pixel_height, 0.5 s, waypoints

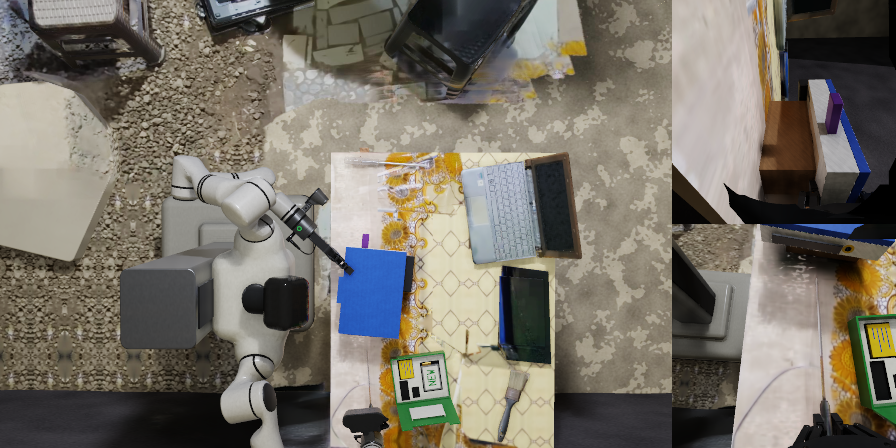R 79 1931 -560, 3 98 18, 99 -5 10, 12. L 16 1917 -168, 73 0 -68, 0 -100 0, 35. Camera 1998, -1 100 -3, 100 1 0

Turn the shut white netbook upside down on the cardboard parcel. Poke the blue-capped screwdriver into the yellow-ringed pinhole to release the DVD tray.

R375415081500520495488 L348269080500500500487
